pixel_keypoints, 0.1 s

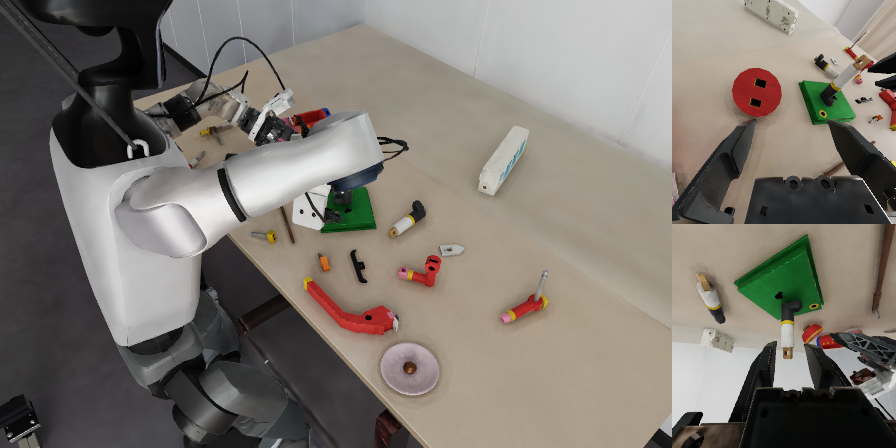R 4 -78 858, 28 6 96, -93 -25 28, 32. L -61 -134 983, 84 52 16, -10 44 -89, 81. Camera 624, 0 -73 -69

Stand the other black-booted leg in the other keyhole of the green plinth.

R481415499519439498486426501 L416346496467404517472389480
